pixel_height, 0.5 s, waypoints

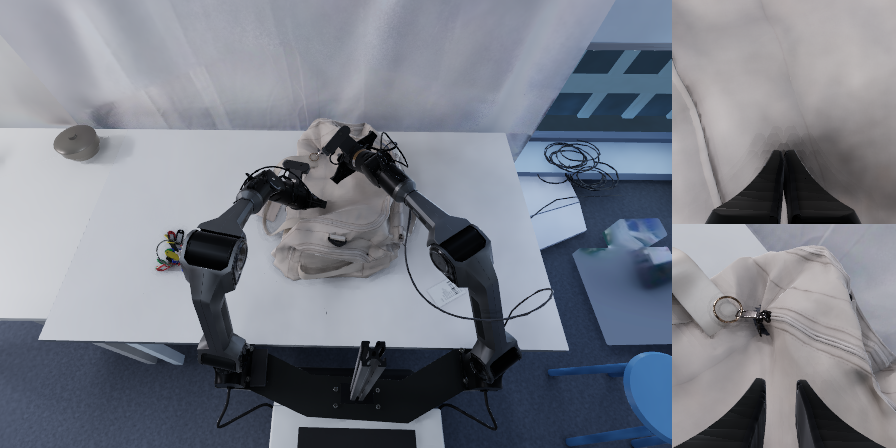R 17 764 675, -33 61 72, 64 -41 64, 16. L -73 848 569, 45 83 34, 85 -28 -45, 0. Camera 945, -1 86 51, 100 1 0

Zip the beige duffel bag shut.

R367145232476518511501 L313208083494502502500
